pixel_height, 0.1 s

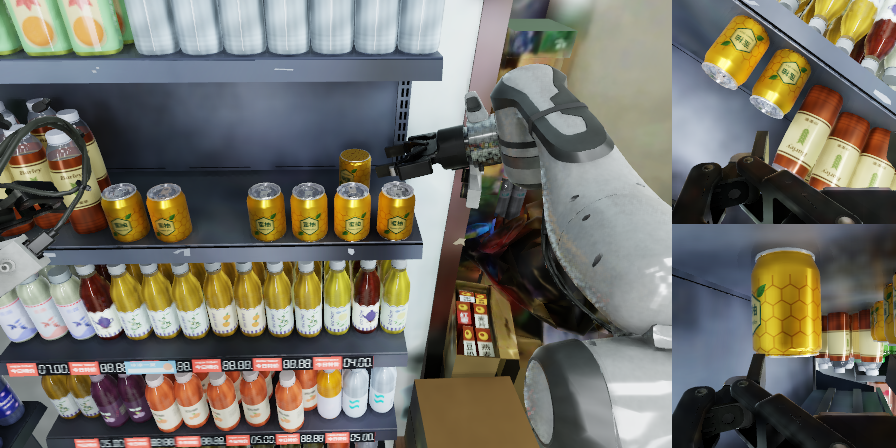R 88 377 755, -91 34 25, -28 -3 -96, 88. L -405 331 475, -1 57 82, -82 46 -33, 89. Camera 474, 0 57 82, 100 0 0

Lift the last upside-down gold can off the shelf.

R380162087503497499501 L035226142500500500500
